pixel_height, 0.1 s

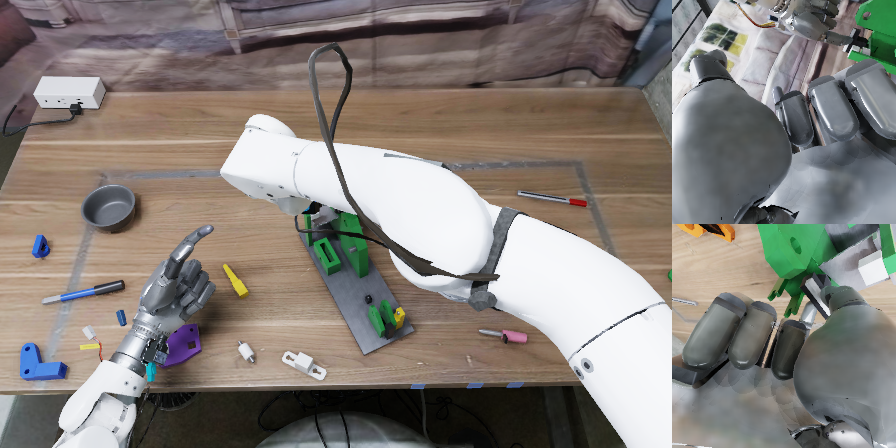R -1 758 582, 1 100 -1, -78 0 -63, 8, tips -37 -153 232, -37 -172 232, -14 -141 137, 7 -140 130, 21 -146 122. L -206 678 431, 74 -61 27, 19 57 80, 60, tips -67 136 221, -67 208 221, -25 149 131, -6 151 126, 10 156 118. Camera 877, 0 82 57, 100 0 0

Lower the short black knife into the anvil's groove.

R337197120500500499492t500501500 L201244199500500500503t500500500i500500500
